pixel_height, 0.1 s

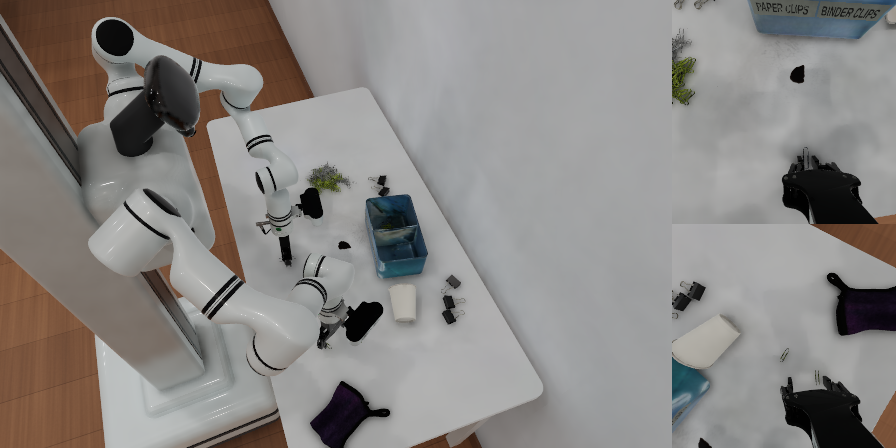R -9 1059 427, 4 100 4, -61 6 -79, 62. L -135 1077 654, 0 100 -1, 20 -1 -98, 20. Camera 1088, 0 82 58, 100 0 0

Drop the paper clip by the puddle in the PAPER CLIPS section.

R332335020500500500501 L287257009500500500489
